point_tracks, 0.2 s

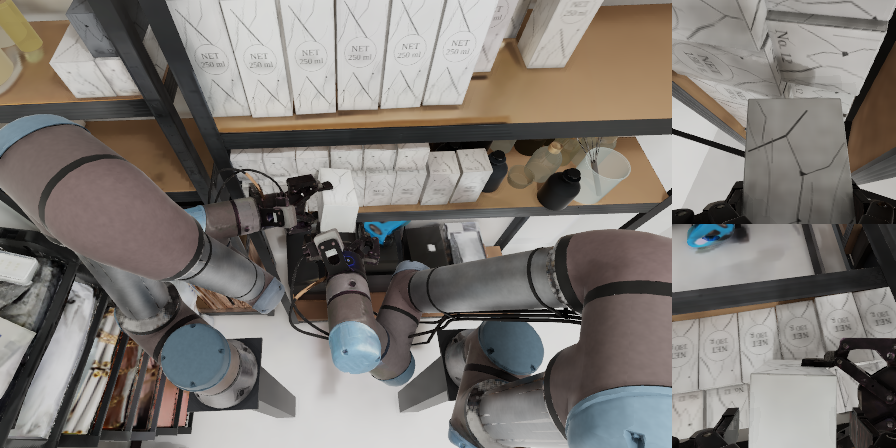R 7 3 799, -8 -63 77, -99 -5 -14, 87. L -17 -56 857, 90 -20 40, 13 -74 -66, 78. Camera 876, -2 -50 -86
0: (344.3, 265.7, 0.707)
1: (363.4, 226.9, 0.807)
2: (314.4, 224.3, 0.791)
10: (279.0, 209.5, 0.809)
11: (331.2, 182.6, 0.825)
12: (326.4, 216.0, 0.889)

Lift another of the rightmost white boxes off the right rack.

0: (366.5, 274.3, 0.693)
1: (386.6, 234.0, 0.790)
2: (336.3, 231.5, 0.782)
10: (259.9, 213.6, 0.798)
11: (311.0, 188.5, 0.831)
12: (310.0, 219.4, 0.871)
